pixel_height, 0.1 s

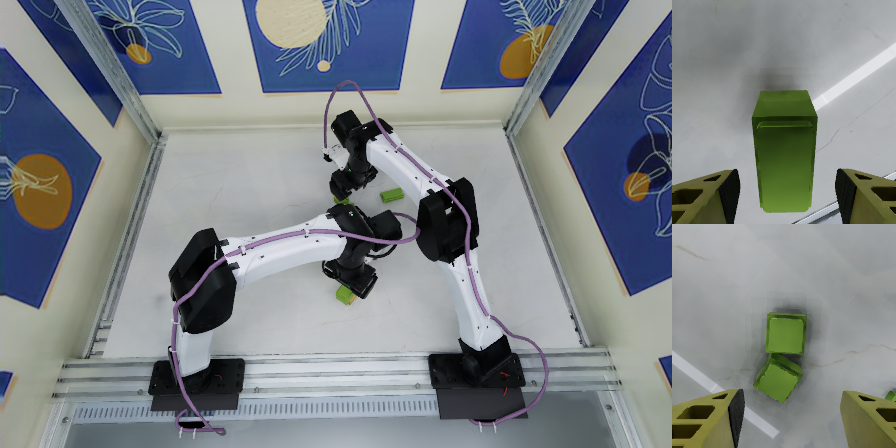R 24 768 564, -17 97 18, 76 1 65, 51. L 22 758 292, 2 100 0, 80 -2 -60, 49. Camera 851, -1 86 51, 100 1 0

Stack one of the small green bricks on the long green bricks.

R342191059503506501501 L345281130511500489506
